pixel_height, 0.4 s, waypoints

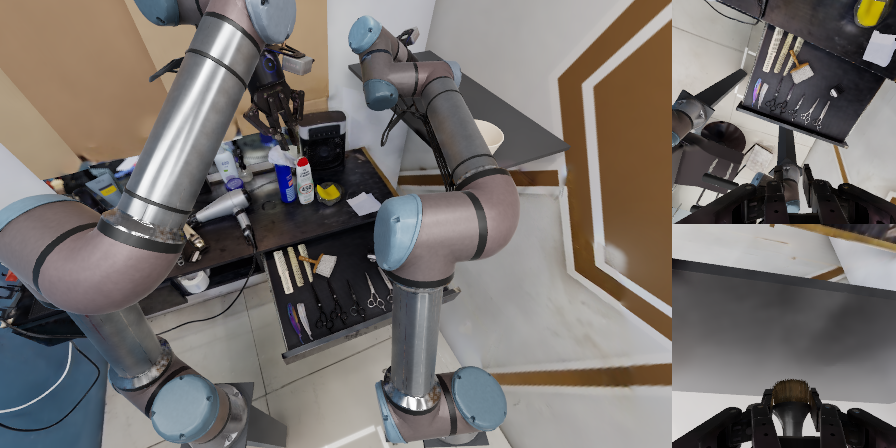R 273 419 872, 70 58 43, -53 1 85, 39. L -99 368 516, 29 90 -32, 74 0 67, 22. Camera 921, 0 78 63, 100 0 0

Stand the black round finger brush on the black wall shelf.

R424096470500500500461 L289142554500500500499
